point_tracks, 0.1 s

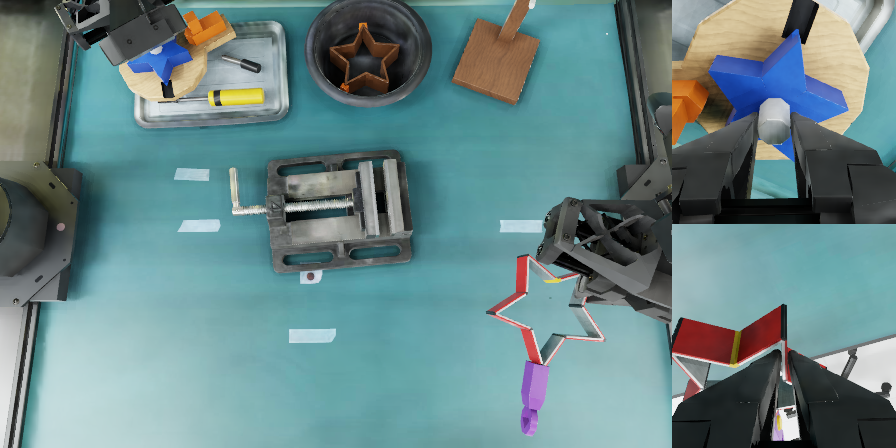R 226 60 437, -5 38 92, 93 36 -10, 3. L -257 -254 678, 1 21 98, -85 51 -10, 18. Camera 674, -2 -23 -97
0: (684.8, 245.6, 0.326)
1: (576.8, 286.5, 0.438)
2: (601.6, 296.1, 0.436)
10: (110.9, -20.1, 0.560)
11: (138.4, 47.2, 0.676)
12: (162.8, 34.2, 0.680)

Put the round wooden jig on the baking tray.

0: (684.9, 245.3, 0.326)
1: (578.4, 286.9, 0.438)
2: (600.2, 295.3, 0.436)
10: (110.9, -20.1, 0.560)
11: (144.3, 44.1, 0.677)
12: (157.1, 37.2, 0.679)
